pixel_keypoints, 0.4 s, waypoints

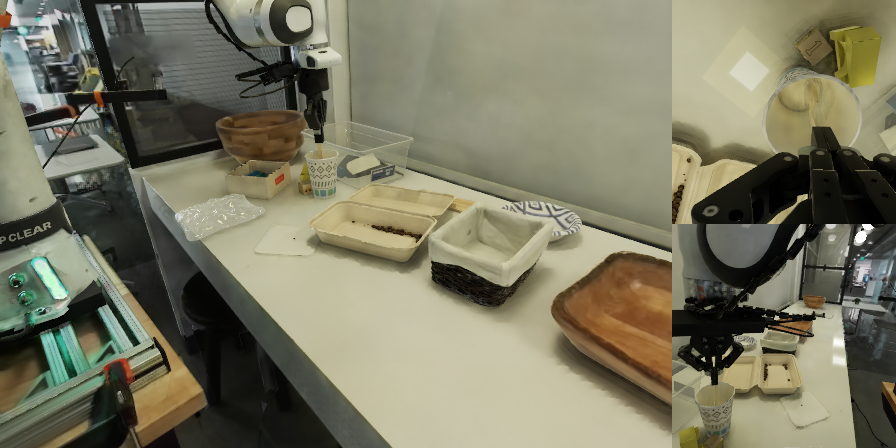R -42 -219 976, 9 87 48, 22 -49 84, 3. Camera 405, -6 -89 -45

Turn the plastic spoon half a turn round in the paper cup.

R475297489483372495480371486
